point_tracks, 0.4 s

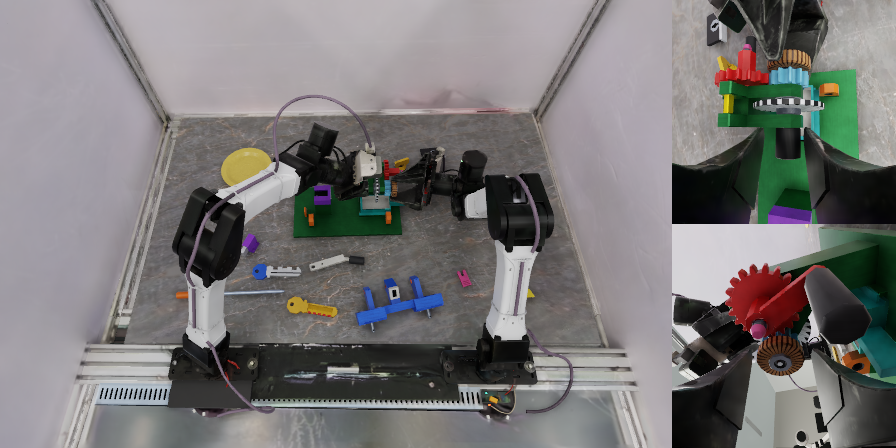R 152 -93 1026, -97 -16 18, 2 70 72, 60. L 71 -97 1011, 84 11 53, 3 97 -24, 38. Camera 962, -3 -48 -88
0: (444.9, 193.9, 1.004)
1: (397.8, 174.4, 0.997)
2: (395.1, 198.7, 1.055)
10: (323.4, 177.0, 0.947)
11: (365.4, 196.3, 1.004)
12: (364.2, 174.0, 1.018)

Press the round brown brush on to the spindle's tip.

0: (444.9, 193.9, 1.004)
1: (397.8, 174.4, 0.997)
2: (395.1, 198.6, 1.055)
10: (321.2, 178.8, 0.950)
11: (362.7, 199.4, 1.007)
12: (361.6, 176.7, 1.023)
